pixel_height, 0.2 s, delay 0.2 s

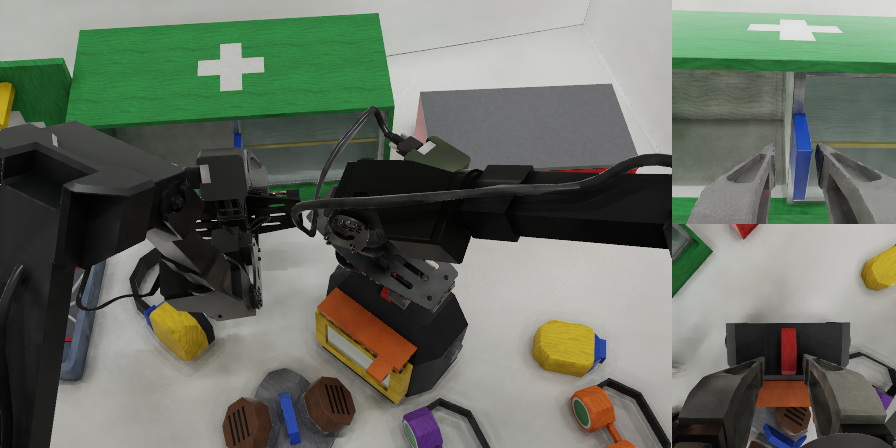R 58 673 377, 16 97 20, 76 1 -65, 34. L -120 696 550, -8 16 98, 100 1 8, 25. Camera 826, 0 83 55, 100 0 0

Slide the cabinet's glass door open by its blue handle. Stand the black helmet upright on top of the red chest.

R395284148499500499501 L189171124498500500501
